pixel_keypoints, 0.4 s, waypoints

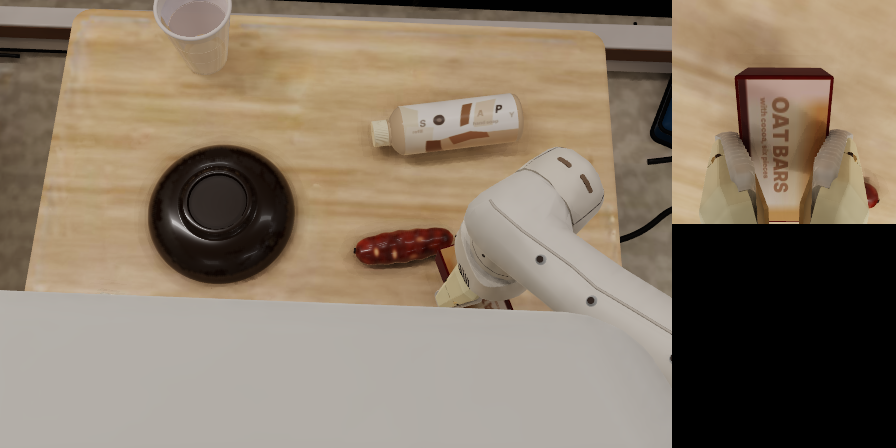R 172 77 1029, 0 34 94, -95 29 -10, 71. Camera 1074, 0 -34 -94

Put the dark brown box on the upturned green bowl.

R566494500574526501544563499
